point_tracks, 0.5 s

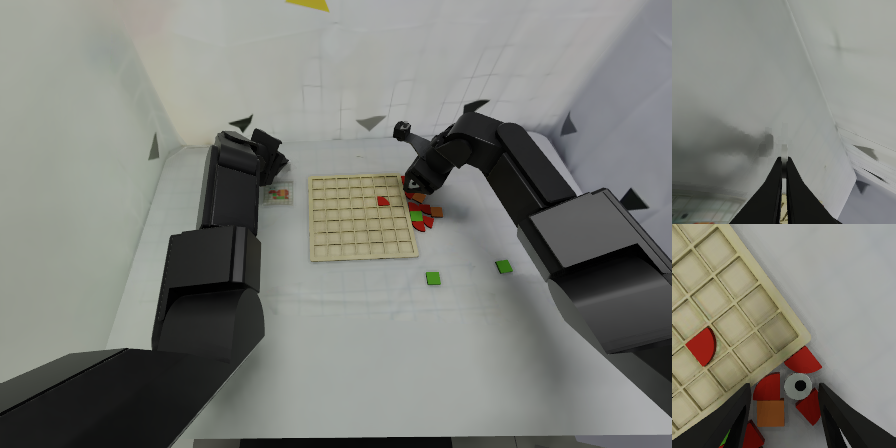R 171 -96 657, -29 29 91, 55 -73 41, 52. L -121 -147 688, 41 -14 90, 41 -85 -32, 3. Base. Camera 555, 0 -50 -87
0: (448.1, 152.4, 0.548)
1: (406.3, 191.5, 0.643)
2: (420.9, 169.8, 0.672)
10: (248.1, 156.9, 0.580)
11: (285.1, 155.7, 0.684)
12: (281.5, 164.9, 0.692)
base: (0.000, 0.000, 0.000)

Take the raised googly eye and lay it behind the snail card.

0: (448.4, 154.3, 0.554)
1: (407.3, 193.1, 0.649)
2: (422.1, 171.7, 0.678)
10: (249.1, 158.0, 0.582)
11: (285.4, 157.6, 0.688)
12: (282.3, 165.6, 0.694)
